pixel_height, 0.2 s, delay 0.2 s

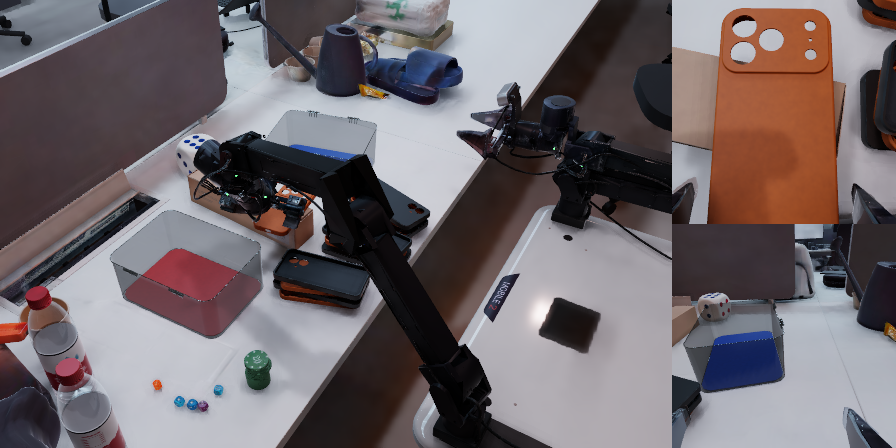R 290 695 1180, -88 7 46, 47 3 88, 88. L -119 763 955, 24 82 53, 92 -1 -39, 89. Camera 853, 0 63 77, 100 0 0

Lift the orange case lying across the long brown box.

L274218082501500499500
